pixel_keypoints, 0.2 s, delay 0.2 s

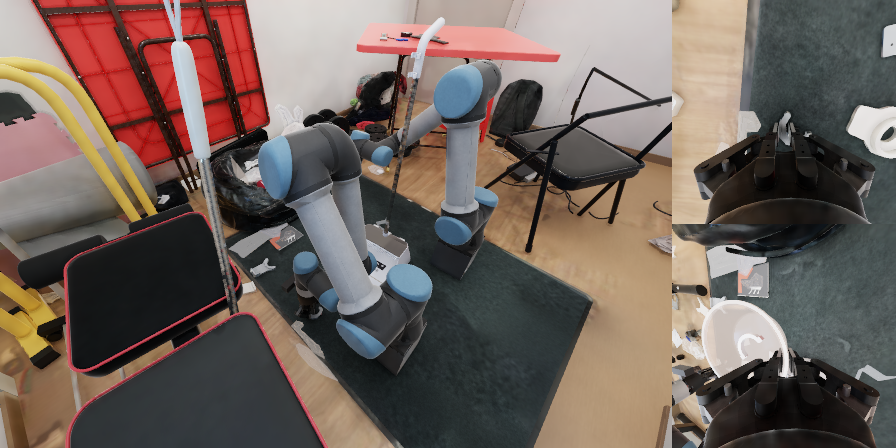R 26 -107 1222, -25 87 43, 62 -19 76, 8. L -96 328 1008, -1 74 67, 59 -54 61, 16. Camera 943, 1 -74 -67

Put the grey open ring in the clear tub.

R513427500505465504507464496 L473602494475627489472633499
